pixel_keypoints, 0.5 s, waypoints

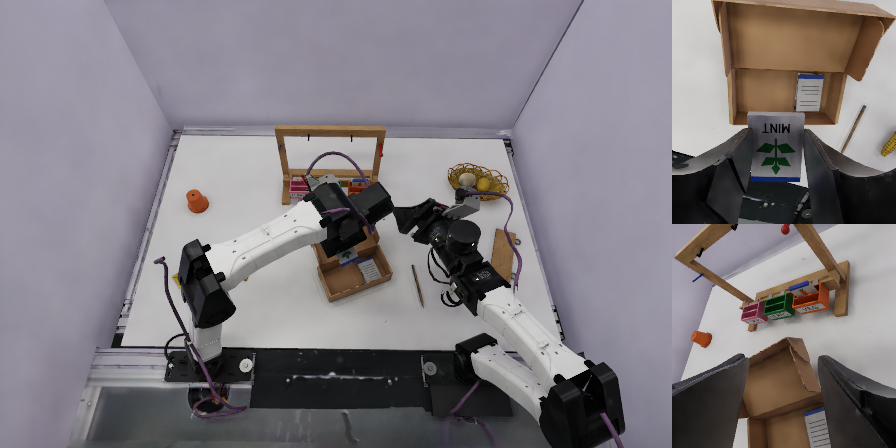R 170 -26 882, -31 -70 64, 77 20 60, 56. L 11 41 864, -9 3 100, 90 -43 9, 43. Camera 974, 1 -50 -87

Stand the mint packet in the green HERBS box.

R565546497543469482558493500 L497494414510469416491491433
